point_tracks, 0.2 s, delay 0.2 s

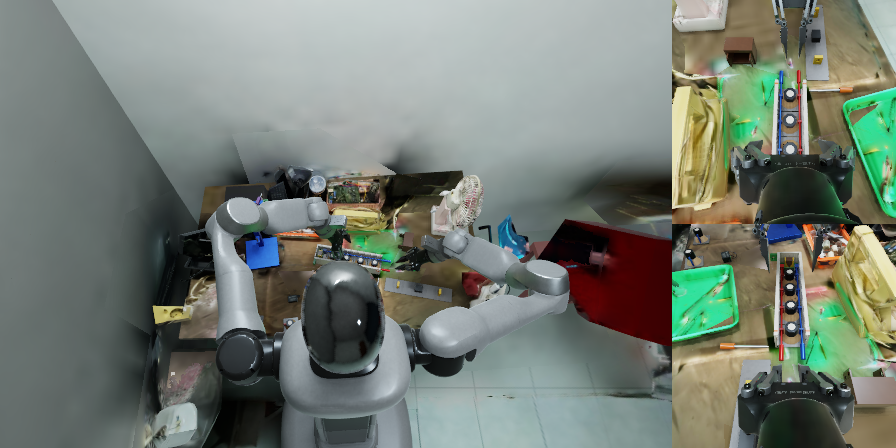R 237 160 1564, -58 31 76, 19 -85 49, 24. L 49 110 1562, 43 50 75, -17 86 -48, 87. Camera 1502, -2 -49 -87
0: (419.9, 257.8, 1.473)
1: (396.5, 270.4, 1.553)
2: (397.8, 260.1, 1.575)
10: (335.4, 237.7, 1.472)
11: (346.4, 265.0, 1.537)
12: (350.8, 240.3, 1.588)

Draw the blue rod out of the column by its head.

0: (410.3, 251.5, 1.495)
1: (388.5, 264.6, 1.577)
2: (389.9, 254.6, 1.598)
10: (346.8, 240.8, 1.474)
11: (361.2, 261.7, 1.545)
12: (363.1, 248.5, 1.572)
